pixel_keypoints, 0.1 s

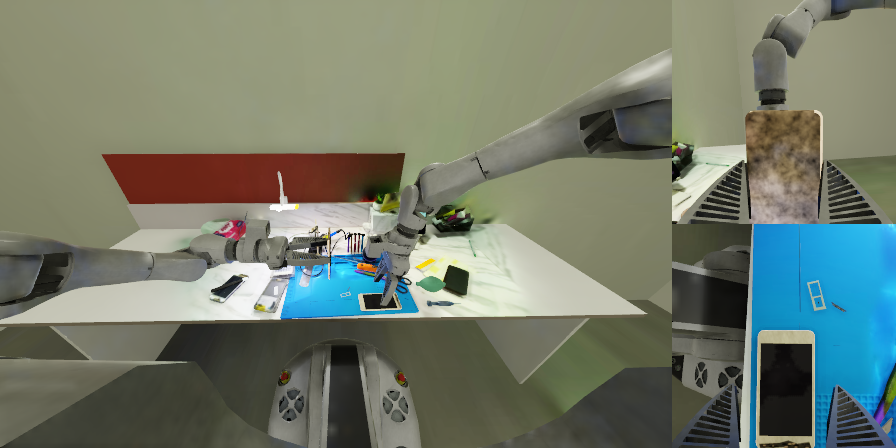R 151 224 658, -18 85 49, -5 -50 86, 87. L -30 75 549, 100 0 -1, -1 54 -84, 67. Base. Camera 592, 0 -87 -50

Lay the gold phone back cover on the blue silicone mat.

R558555486546616476538575491 L448539500489553510490527491 B500500500
